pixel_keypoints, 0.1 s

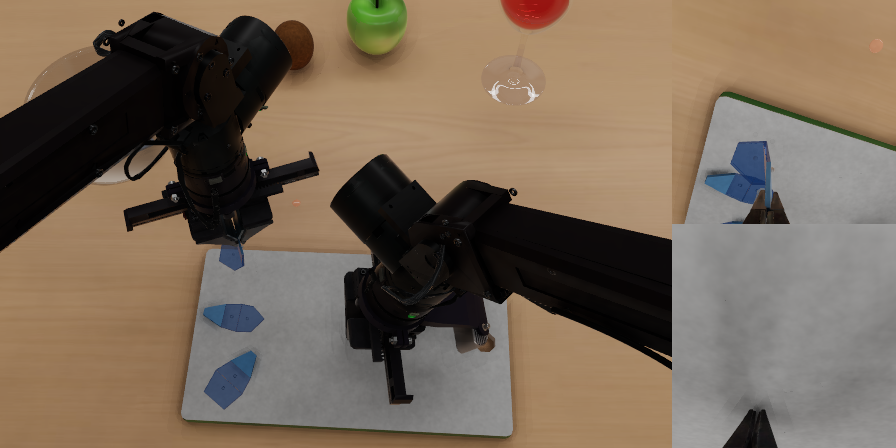R 18 105 738, -32 44 84, 9 89 -44, 0. L -95 10 730, 4 48 88, 96 -28 11, 1. Camera 722, -4 -48 -88

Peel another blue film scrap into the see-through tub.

R566603517520655516522684516 L346367495382468497366476498
